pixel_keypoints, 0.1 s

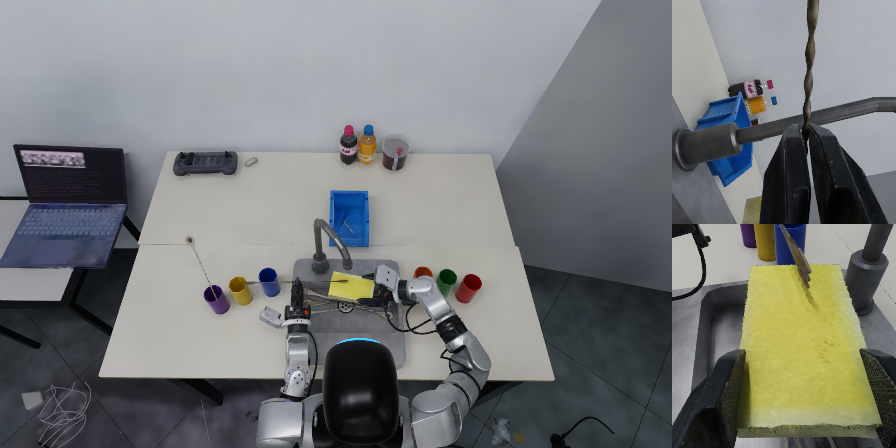R 65 171 1037, -90 7 43, 20 -82 54, 58. L -98 147 996, -5 -90 43, 18 -43 -88, 5. Camera 1086, -1 -54 -84

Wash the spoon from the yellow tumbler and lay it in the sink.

R567597498521612503524583491 L463661500464587503464590496
